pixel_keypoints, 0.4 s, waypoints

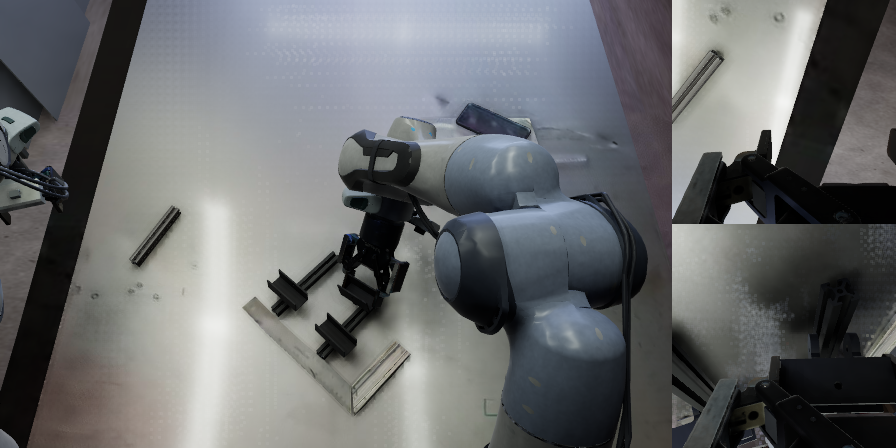R 48 137 1158, -26 92 29, 69 39 -60, 76. L -546 -16 1103, 0 53 85, -96 24 -14, 88. Camera 1105, 0 -52 -85

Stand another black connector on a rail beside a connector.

R545522498516597488537618509 L171429500170499500234477500
